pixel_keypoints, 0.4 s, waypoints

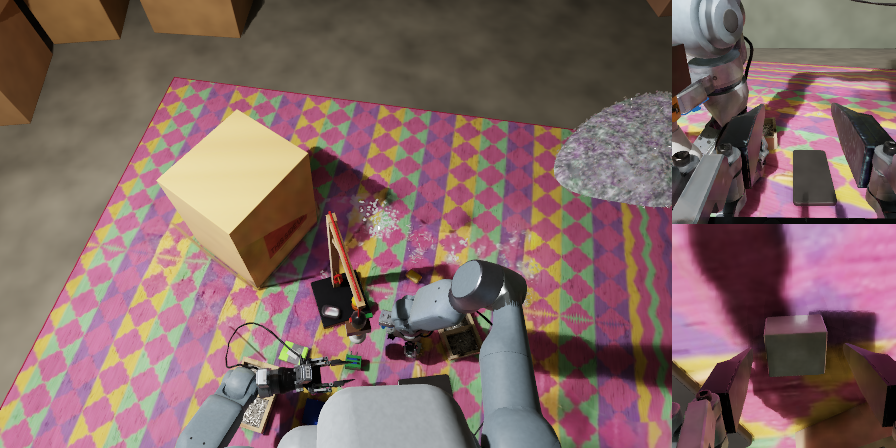R 261 404 1427, 22 53 82, 33 -83 45, 62. L 37 397 1167, 99 -12 4, 13 87 -48, 43. Camera 1476, -2 -48 -88

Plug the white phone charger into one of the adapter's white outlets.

R576667504577700505582669502 L470728500515735502512704498
